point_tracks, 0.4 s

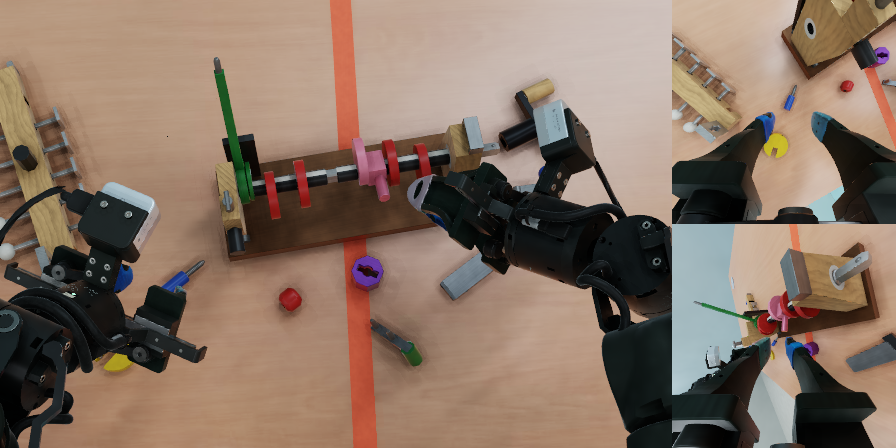R 73 -20 858, -72 -26 64, 54 36 76, 15. L -152 53 878, 29 -16 94, 91 37 -21, 41. Camera 918, 0 -30 -95
0: (556.0, 239.4, 0.781)
1: (416.7, 190.3, 0.845)
2: (437.8, 207.1, 0.871)
10: (73.3, 326.3, 0.764)
11: (182.5, 303.7, 0.871)
12: (117.6, 275.4, 0.884)

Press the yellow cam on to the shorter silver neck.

0: (582.9, 262.5, 0.754)
1: (429.2, 226.0, 0.816)
2: (465.7, 221.4, 0.850)
10: (72.5, 307.7, 0.759)
11: (160.6, 336.0, 0.872)
12: (71.5, 316.1, 0.880)
